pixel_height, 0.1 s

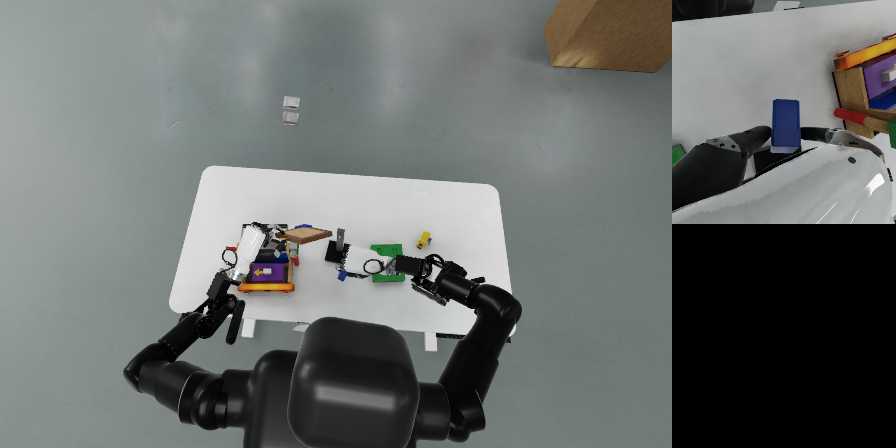R 41 1110 323, -46 88 -12, -86 -41 31, 22, tips -19 118 200, -20 166 220, -32 110 174, -53 115 167, -72 125 156. L -137 959 387, 94 18 28, -9 -67 73, 13, tips 30 117 189, 33 168 199, 39 126 148, 60 131 142, 82 134 135. Camera 1247, 1 91 41, 100 -1 0

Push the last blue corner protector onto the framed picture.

R346263191490517523478i500500500r500500500 L284237288500500500487i500500500m500500500r500500500
